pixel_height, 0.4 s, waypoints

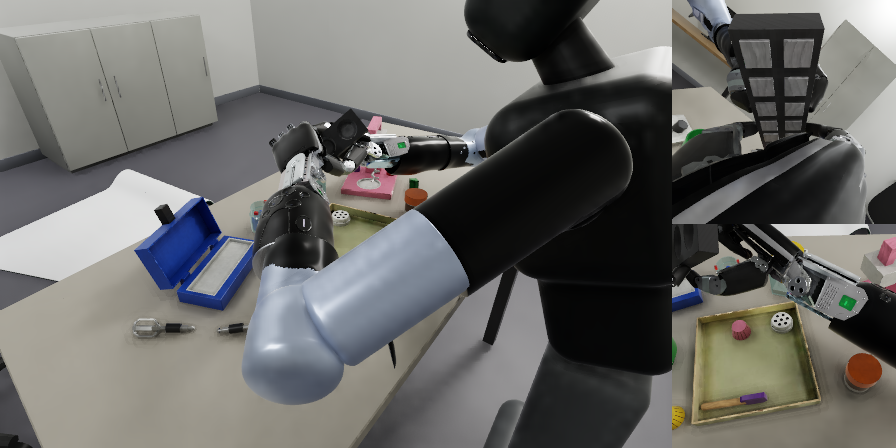R -34 294 648, -48 -14 -86, -63 -62 46, 45, tips 1 14 145, -9 76 134, -10 40 76, -28 43 76, -45 48 72. L -20 274 639, 31 33 89, -63 -63 45, 45, tips -21 8 142, -11 68 129, 0 49 79, 16 48 69, 34 54 70. Camera 496, 0 56 83, 100 0 0

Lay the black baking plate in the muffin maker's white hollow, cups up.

R317155202500500500519t500493501i500504501 L325147222500500500455
